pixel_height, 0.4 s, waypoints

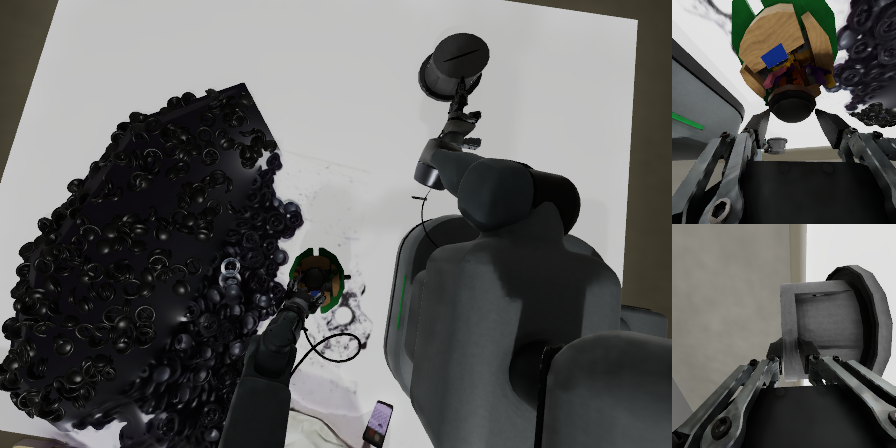R 443 1073 634, 17 0 99, 0 100 0, 21. L -65 930 -52, 23 86 45, -90 0 44, 62. Camera 1187, 0 99 12, 100 0 0

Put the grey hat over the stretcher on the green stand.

R461081113500499500479 L313280257500500500501
